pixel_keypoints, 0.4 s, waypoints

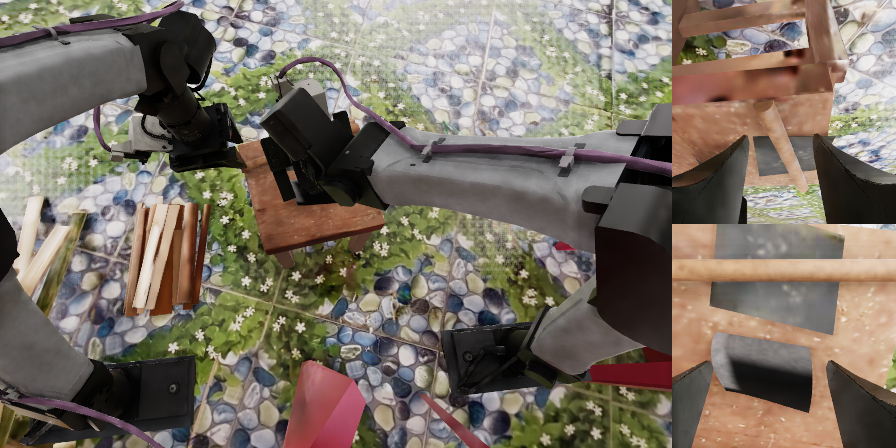R -43 -93 583, -28 -32 90, 92 -37 16, 87. L -178 -127 592, 2 27 96, -22 -94 27, 48. Camera 832, 4 -31 -95

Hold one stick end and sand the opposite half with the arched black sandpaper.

R494444504447438504503407503 L376337504400374502404420504
